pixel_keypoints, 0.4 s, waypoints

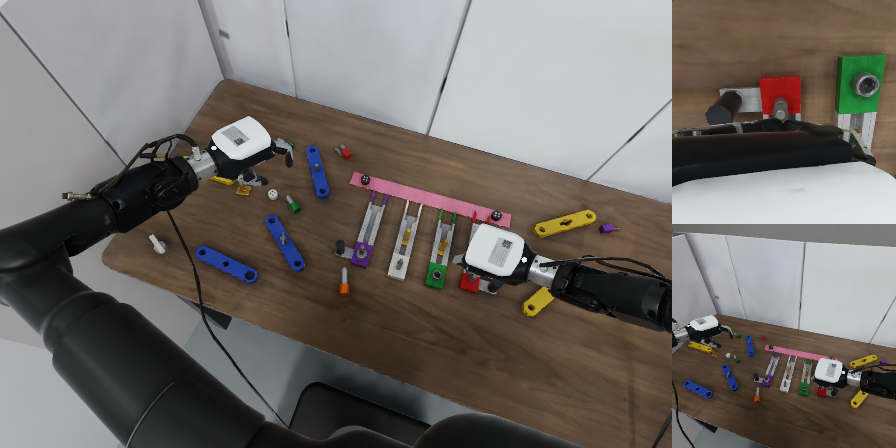R 288 94 825, 0 44 90, -94 -32 16, 0, tips -41 149 161, -40 161 160, -39 122 101, -55 121 97, -76 122 92. L -123 -105 802, 36 40 84, 80 -60 -6, 47, tips 31 123 178, 29 188 176, 27 120 107, 46 120 106, 67 124 106. Camera 807, 0 -44 -90

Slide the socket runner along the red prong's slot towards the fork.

R658527506642563505633558505t500500500i500500500 L406371500451409500427436500i500500500
